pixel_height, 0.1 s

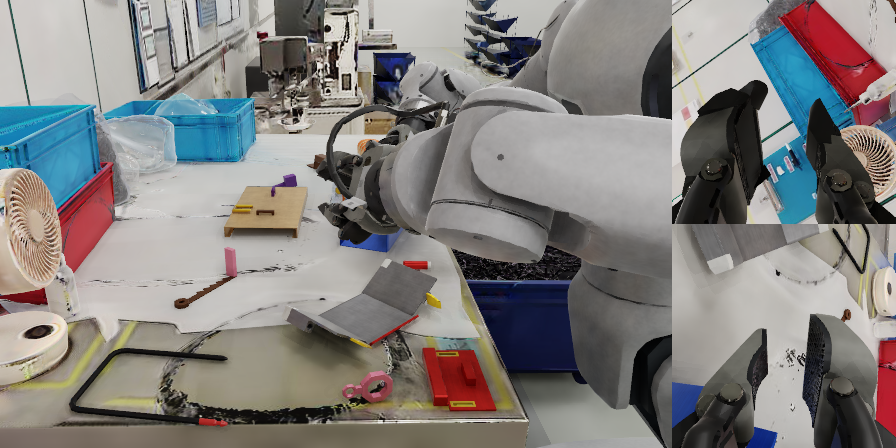R 80 280 830, -35 42 -84, -62 -77 -14, 20. L -2 202 570, -44 35 83, -27 83 -49, 20. Camera 400, 0 38 93, 100 0 0

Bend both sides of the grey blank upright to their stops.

R401204104504489505499 L336199197485512528499
